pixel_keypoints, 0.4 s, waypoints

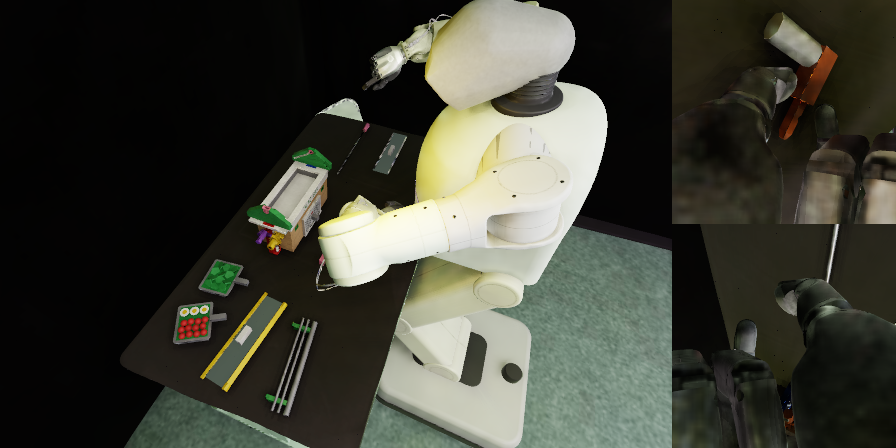R 128 -509 1305, -47 38 79, 83 -12 55, 27, tips -32 -79 199, -28 -110 198, -15 -76 100, 4 -80 92, 22 -87 79. L 179 -2 1115, 5 -10 99, 99 -9 -5, 27, tips -34 86 194, -32 120 193, -12 79 98, 5 80 91, 24 86 80. Camera 863, 0 -65 -76

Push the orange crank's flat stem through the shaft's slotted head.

R553261500528296497540298502i500500500l500500500 L561505505561498505550500504t501502499i500498499m500500500r500500500
